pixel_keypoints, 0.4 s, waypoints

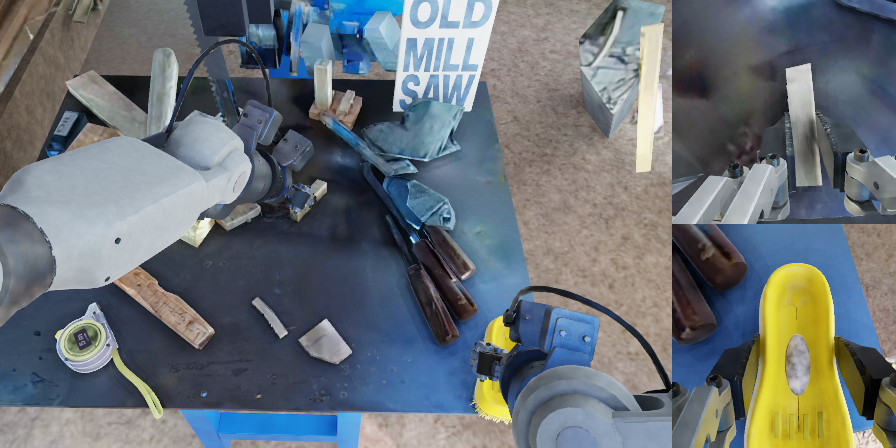R 215 166 719, 13 7 99, 98 17 -14, 50. L -45 -40 889, 33 11 94, 82 46 -34, 15. Camera 710, 0 -59 -81

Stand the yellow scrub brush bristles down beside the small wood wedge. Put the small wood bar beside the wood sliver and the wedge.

R680685438646660445670665454 L434431452474459460463450455
